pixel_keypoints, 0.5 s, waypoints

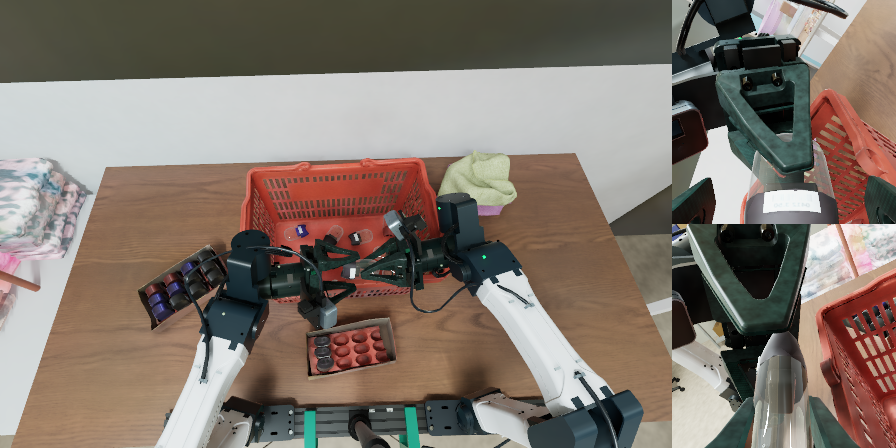R 57 82 613, -98 21 4, -8 -52 85, 24. L 27 87 603, 97 -8 23, -6 85 53, 73. Camera 916, 0 -46 -89

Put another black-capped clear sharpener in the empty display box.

R595546500533577504529557496 L450581508515592499518546522
